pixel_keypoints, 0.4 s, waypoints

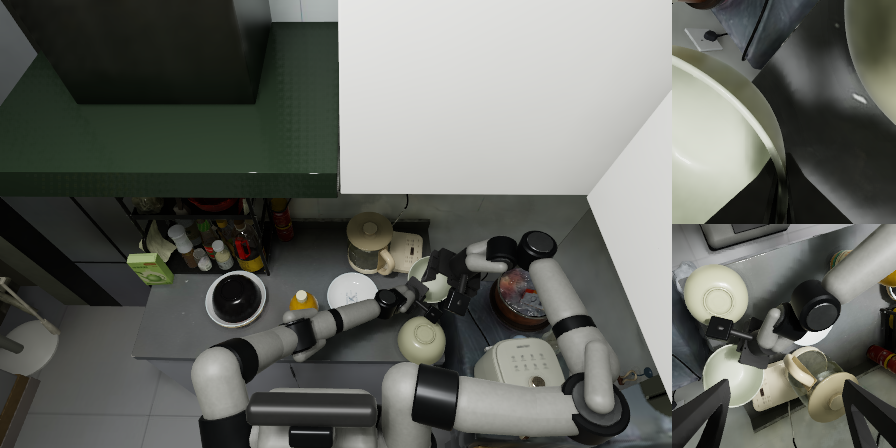R 240 142 961, -35 51 79, -90 -42 -12, 71. L 266 235 1325, 44 21 87, -59 80 10, 4. Camera 1290, -2 -56 -83

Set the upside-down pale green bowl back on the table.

R632557500619603500583577499 L573604478581610480584604481
